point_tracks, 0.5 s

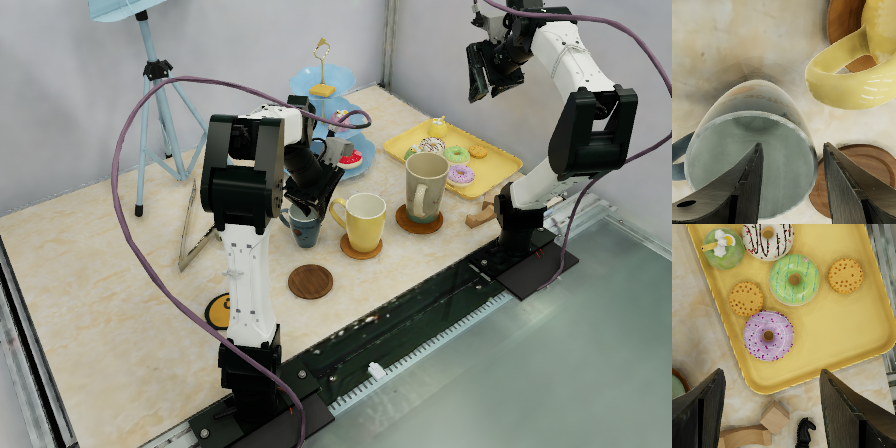R 316 -283 1154, -25 9 96, 93 -24 27, 52. L -43 -22 1093, 33 49 81, 77 36 -53, 33. Camera 797, 0 -75 -66
0: (514.8, 72.2, 1.039)
1: (468.2, 95.4, 1.145)
2: (497.0, 89.5, 1.164)
10: (291.6, 180.6, 0.996)
11: (324.9, 217.8, 1.079)
12: (305.3, 208.6, 1.107)

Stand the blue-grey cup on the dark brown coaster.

0: (514.8, 72.2, 1.038)
1: (468.2, 95.3, 1.144)
2: (497.0, 89.5, 1.164)
10: (294.6, 186.6, 1.002)
11: (327.0, 223.5, 1.085)
12: (307.0, 214.2, 1.114)
